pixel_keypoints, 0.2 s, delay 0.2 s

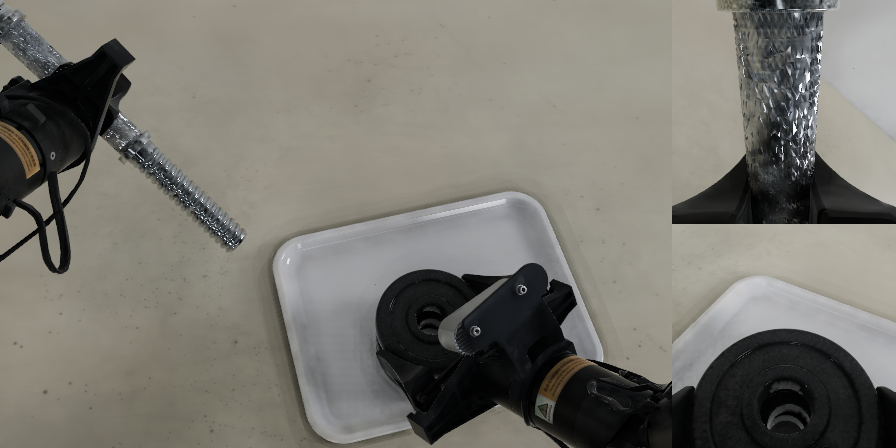R 81 83 696, -56 -25 79, 74 -59 34, 94. L -188 -107 681, 26 -46 85, 69 -53 -50, 21. Camera 707, 0 -49 -87

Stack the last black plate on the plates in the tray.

R714759516565732522648621514 L222412490352323471338334462
